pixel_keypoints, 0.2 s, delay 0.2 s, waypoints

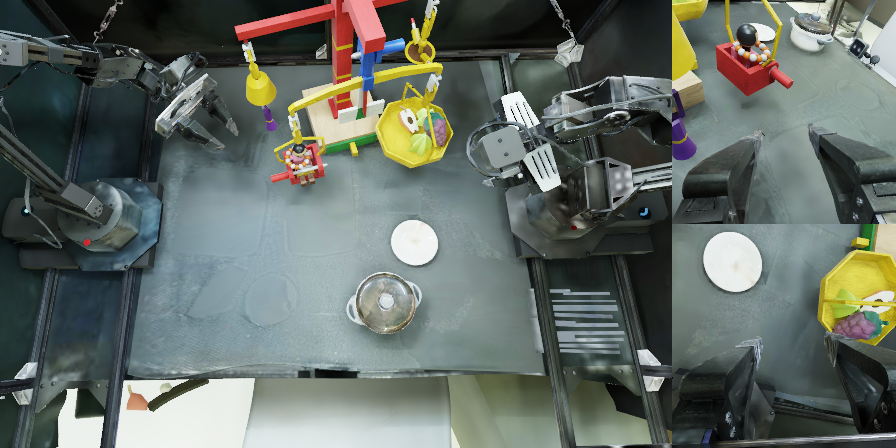R 248 -100 667, -41 22 88, -37 -93 6, 52. L -220 -173 789, 79 60 16, -47 74 -47, 37. Camera 828, 0 -29 -96

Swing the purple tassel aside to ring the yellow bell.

R706368500652439500637385500 L353291545397353542410327530
